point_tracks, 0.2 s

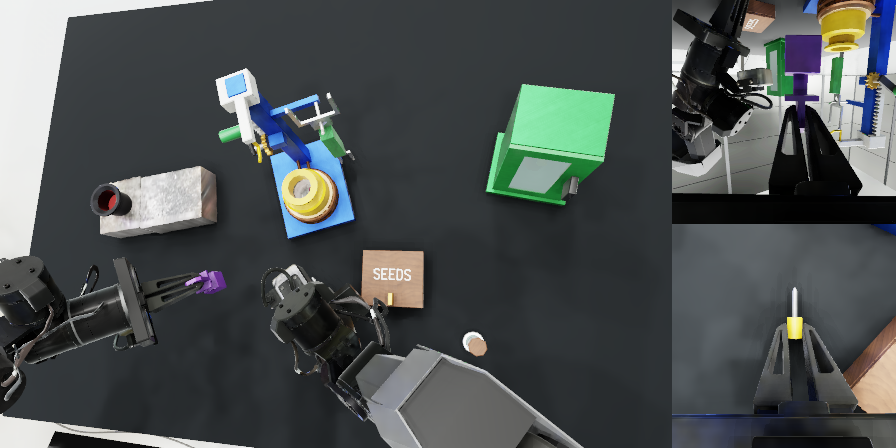R -18 113 697, -14 -30 94, 78 -63 -8, 11. L -187 77 584, 90 -30 32, -39 -89 24, 5. Camera 703, -23 -18 -96
0: (334.6, 337.1, 0.584)
1: (316.5, 302.1, 0.699)
2: (332.0, 289.8, 0.696)
10: (94.8, 316.3, 0.545)
11: (190.2, 273.8, 0.586)
12: (196.0, 291.4, 0.581)

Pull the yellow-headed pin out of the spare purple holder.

0: (335.7, 337.3, 0.587)
1: (319.8, 300.7, 0.702)
2: (329.6, 292.9, 0.700)
10: (94.8, 316.3, 0.545)
11: (190.7, 275.6, 0.586)
12: (195.5, 289.7, 0.581)
